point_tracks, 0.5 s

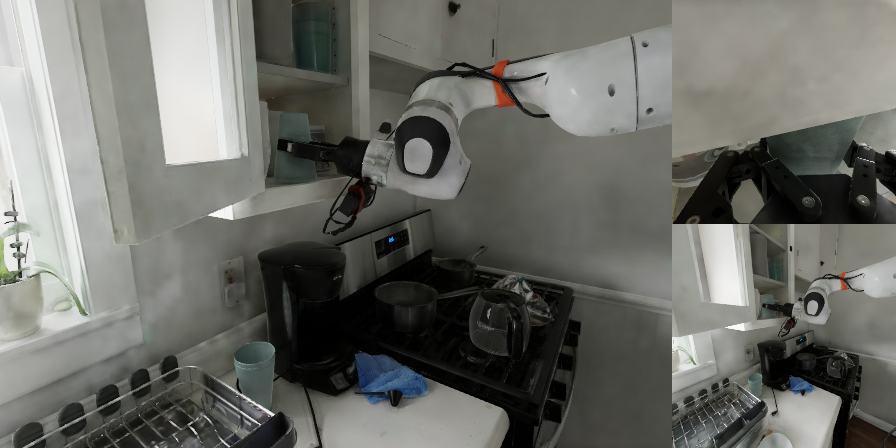R -94 -162 735, -92 -25 30, -35 21 -91, 73. Camera 584, -2 -98 -22
0: (344.4, 155.8, 0.699)
1: (299.8, 144.4, 0.777)
2: (278.4, 144.5, 0.692)

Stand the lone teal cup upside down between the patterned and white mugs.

0: (341.1, 156.1, 0.703)
1: (293.2, 145.9, 0.765)
2: (280.7, 146.4, 0.717)
